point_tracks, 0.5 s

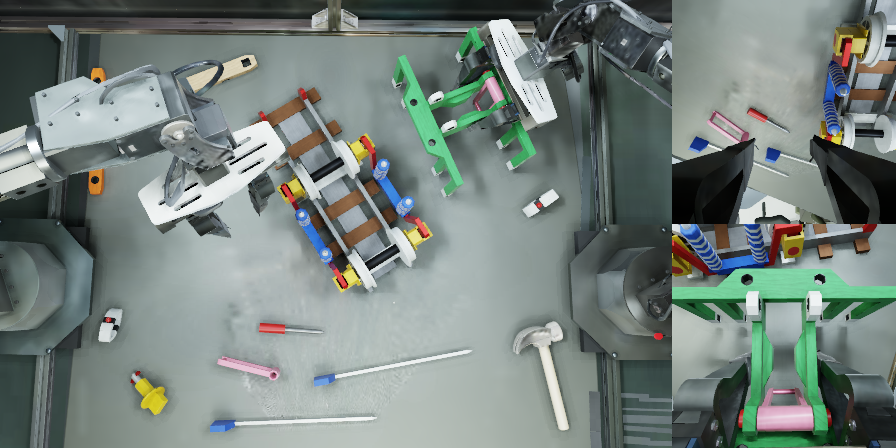R 190 -169 781, -47 29 83, -38 -92 11, 53. L -111 -8 630, 8 35 93, 85 -52 13, 36. Camera 845, 1 -13 -99
0: (528.6, 63.4, 0.681)
1: (475.8, 130.6, 0.777)
2: (455.6, 86.0, 0.785)
10: (211.4, 171.9, 0.519)
11: (261.9, 205.0, 0.634)
12: (221.0, 229.5, 0.627)

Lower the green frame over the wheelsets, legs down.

0: (535.2, 50.1, 0.567)
1: (465.6, 115.5, 0.665)
2: (454.3, 92.0, 0.668)
10: (211.5, 172.0, 0.519)
11: (262.3, 204.9, 0.634)
12: (220.8, 229.7, 0.627)
